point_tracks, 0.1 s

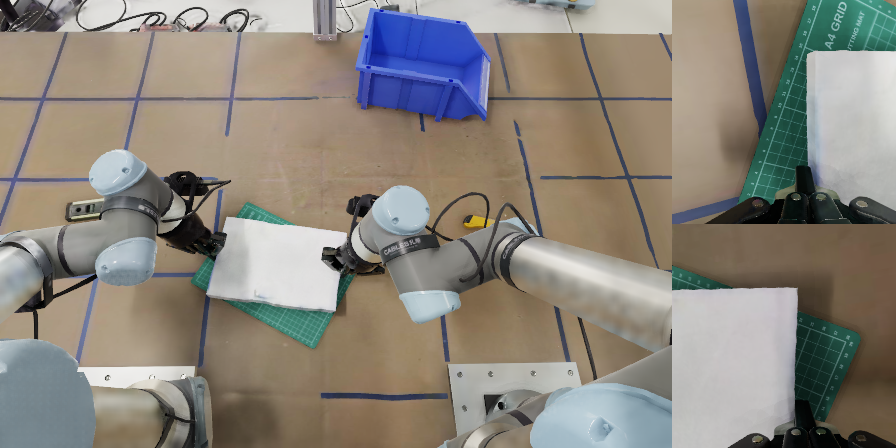R 15 97 919, -26 39 88, 96 23 19, 0. L -251 63 931, 24 45 86, 96 1 -27, 0. Camera 916, 1 -43 -90
0: (361.8, 252.3, 0.813)
1: (338.5, 270.9, 0.917)
2: (347.9, 272.9, 0.921)
10: (183.5, 228.7, 0.828)
11: (218.7, 254.7, 0.929)
12: (210.1, 254.4, 0.934)

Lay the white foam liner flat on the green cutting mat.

0: (361.1, 253.7, 0.818)
1: (337.8, 271.8, 0.922)
2: (347.2, 273.9, 0.926)
10: (184.7, 230.8, 0.833)
11: (219.7, 256.4, 0.934)
12: (211.1, 256.1, 0.939)
